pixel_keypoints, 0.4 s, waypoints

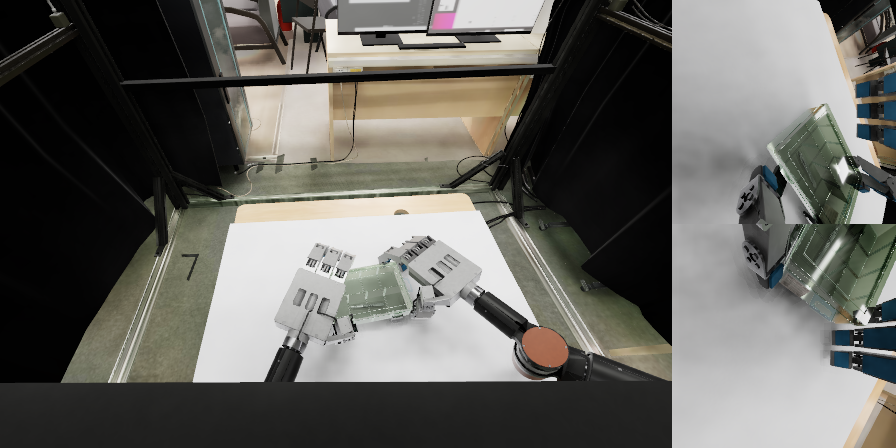R 189 175 729, 8 65 76, 5 75 -65, 98, tips -99 -42 148, -152 -185 136, -99 -167 142, -70 -182 139. L -2 194 672, -3 49 87, -19 -86 48, 139, tips -102 34 148, -152 198 132, -123 215 130, -92 229 130. Base. Head 0 50. Camera 701, -1 -64 -77

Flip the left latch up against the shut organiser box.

R582566500570576497580636504t500500500i500500500 L501600500493575500506677500t500500500i500500500m500500500r500500500
